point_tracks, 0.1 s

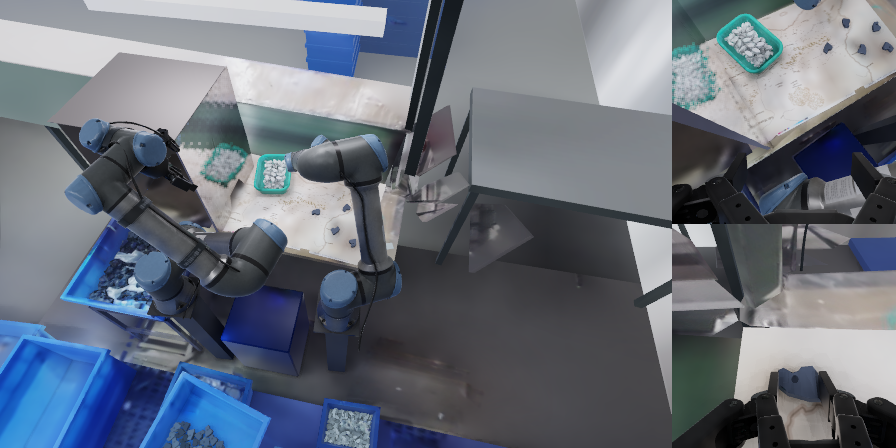R 143 -165 1606, 71 56 43, -29 79 -55, 36. L -463 -135 1103, 33 24 91, 71 58 -41, 87. Camera 1250, 0 -56 -83
0: (349.1, 171.2, 1.554)
1: (368.8, 183.2, 1.621)
2: (365.9, 192.1, 1.591)
10: (157.4, 165.9, 0.993)
11: (197.3, 190.1, 1.081)
12: (178.6, 171.9, 1.125)

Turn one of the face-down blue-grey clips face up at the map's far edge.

0: (348.9, 170.6, 1.546)
1: (369.2, 181.1, 1.618)
2: (365.2, 193.4, 1.578)
10: (157.5, 165.9, 0.993)
11: (197.3, 190.1, 1.081)
12: (178.7, 172.0, 1.125)
